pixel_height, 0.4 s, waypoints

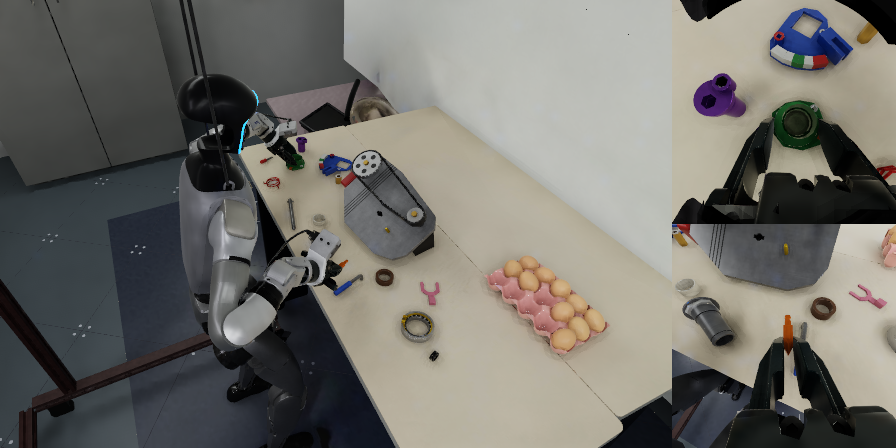R 1 801 728, 55 57 61, 75 -2 -66, 9. L -134 841 1236, 65 76 2, 4 -1 -100, 47. Camera 863, 0 67 74, 100 0 0

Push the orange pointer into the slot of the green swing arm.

R326272026498508506491 L294158022500500500457
